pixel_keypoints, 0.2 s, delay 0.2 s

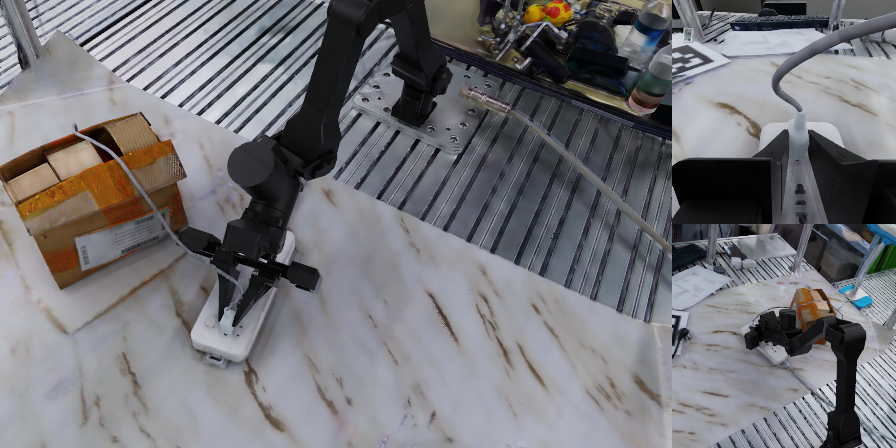R -133 117 701, -32 93 -18, -95 -30 11, 11. Camera 690, 9 -60 -80

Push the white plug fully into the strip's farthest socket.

R428510510404643512390636510
